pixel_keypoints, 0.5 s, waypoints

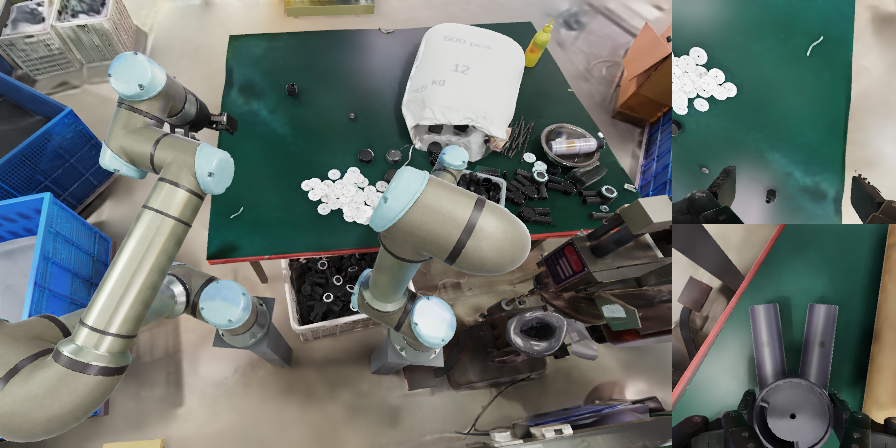R 317 -31 1171, -1 47 88, -61 -70 37, 61. L -304 -236 840, 5 -1 100, -100 -6 5, 88. Camera 1050, 1 -47 -88

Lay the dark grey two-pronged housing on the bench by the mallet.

R595466511591499516583487503
